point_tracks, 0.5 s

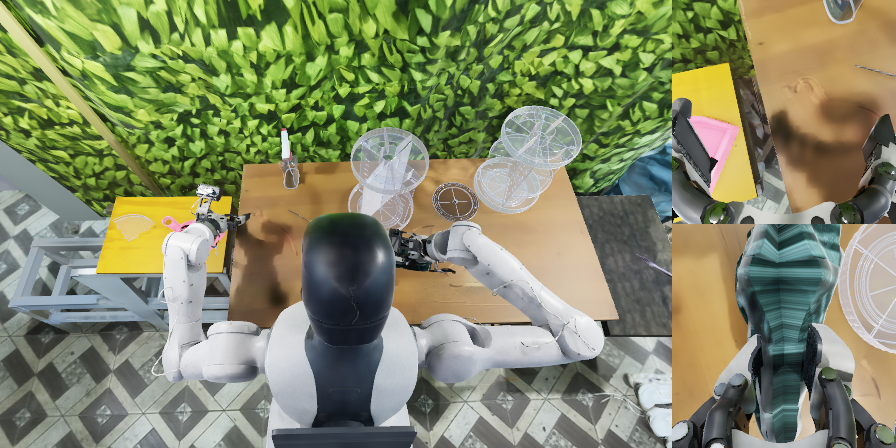R 189 85 1159, -56 14 82, 22 -92 31, 34. L -337 -42 1213, 22 -44 87, 97 19 -15, 121. Camera 1208, -1 -46 -89
0: (427.5, 248.2, 1.061)
1: (396.3, 260.2, 1.150)
2: (399.3, 243.5, 1.167)
10: (211.4, 227.5, 1.108)
11: (251.1, 214.8, 1.202)
12: (210.3, 206.8, 1.223)

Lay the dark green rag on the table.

0: (433.3, 258.0, 1.099)
1: (403.1, 263.3, 1.193)
2: (404.2, 257.3, 1.199)
